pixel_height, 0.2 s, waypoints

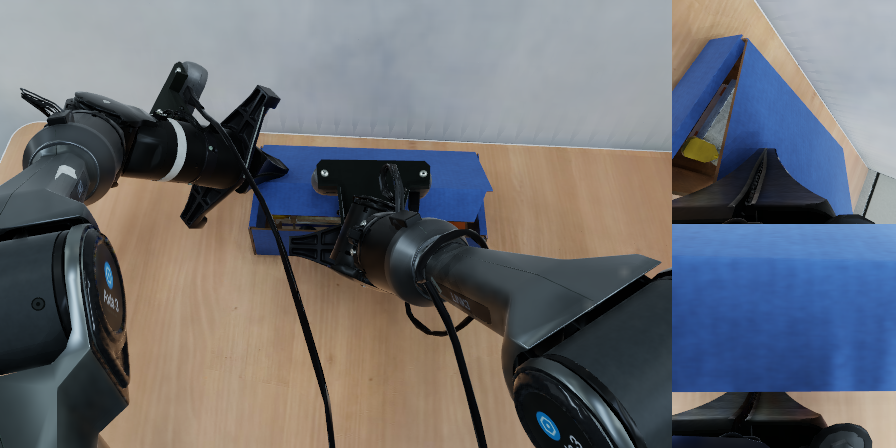R 37 605 374, 3 86 52, 100 -1 -5, 0. L -68 537 439, 58 69 43, 53 -72 44, 0. Camera 655, 0 83 56, 100 0 0

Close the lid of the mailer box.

R367225054501500501500 L276145123501502502500
